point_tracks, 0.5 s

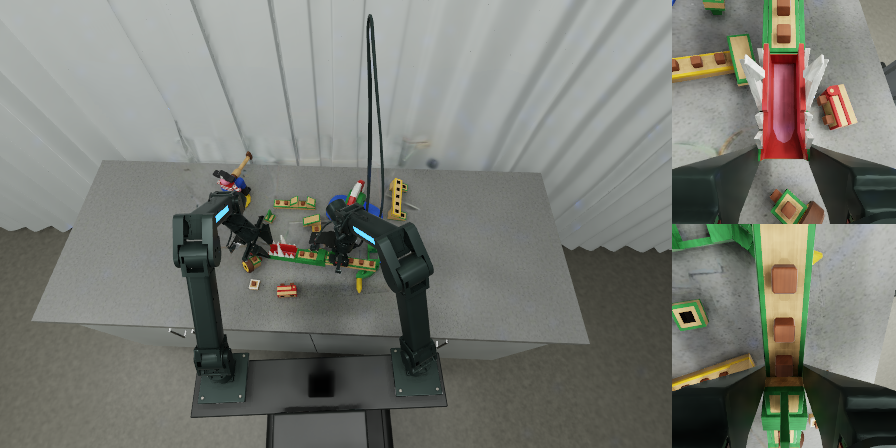R 4 113 1091, -22 57 80, -18 78 -60, 31. L -216 87 1125, 53 59 61, -19 78 -60, 42. Camera 1137, -1 -46 -89
0: (346.3, 239.7, 0.996)
1: (338.7, 252.9, 1.107)
2: (335.7, 266.5, 1.076)
10: (244.8, 229.2, 1.053)
11: (267.1, 258.5, 1.107)
12: (272.8, 242.9, 1.144)

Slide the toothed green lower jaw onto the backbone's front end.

0: (347.3, 240.3, 0.996)
1: (339.5, 255.7, 1.102)
2: (337.4, 265.1, 1.081)
10: (244.3, 229.1, 1.052)
11: (265.6, 260.6, 1.103)
12: (272.8, 240.4, 1.150)
